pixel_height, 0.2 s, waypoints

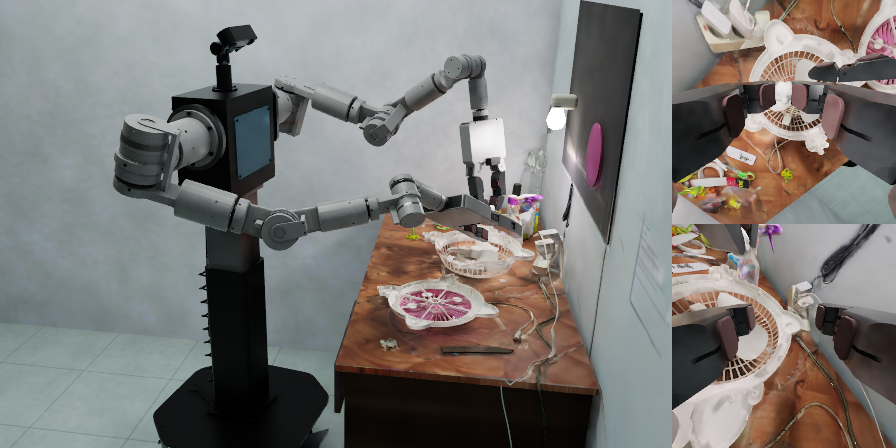R 490 709 1855, 72 49 48, 67 -34 -66, 101. L 478 674 1963, 14 97 -19, -82 0 -57, 21. Camera 862, 0 34 94, 100 0 0

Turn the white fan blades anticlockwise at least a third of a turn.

R500233156501499501500 L490211188500500500499
